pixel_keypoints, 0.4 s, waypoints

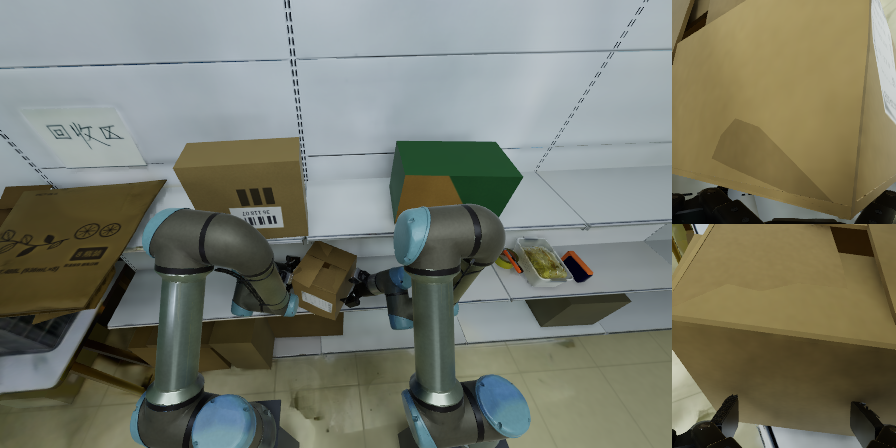R 42 276 1087, -57 32 75, 36 -72 59, 88. L -154 220 1136, 54 24 80, -29 95 -9, 87. Camera 1123, -1 -69 -72

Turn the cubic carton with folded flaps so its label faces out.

R530579529508608518512573520 L445579487462596493465562495
